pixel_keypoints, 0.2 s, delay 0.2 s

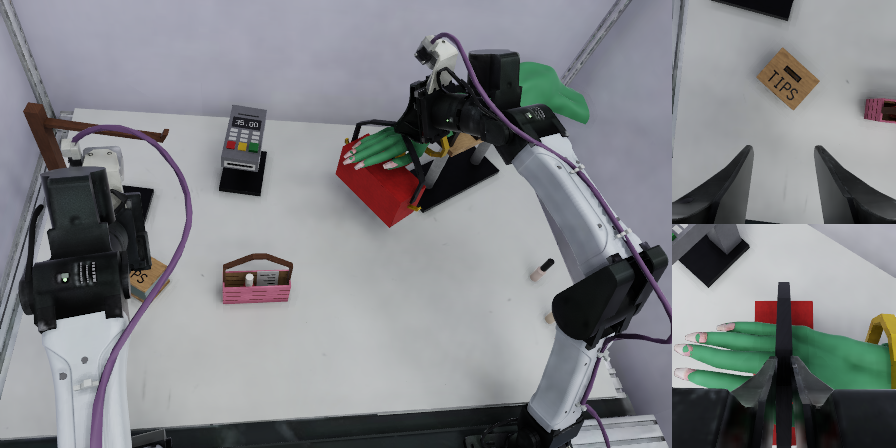R 118 -179 869, -65 -30 70, 74 -45 50, 12. L -305 31 679, -30 -25 92, 95 -11 28, 46. Camera 859, 18 -57 -80

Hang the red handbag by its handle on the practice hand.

R633364521577349528585344520 L269578500304529499257537501
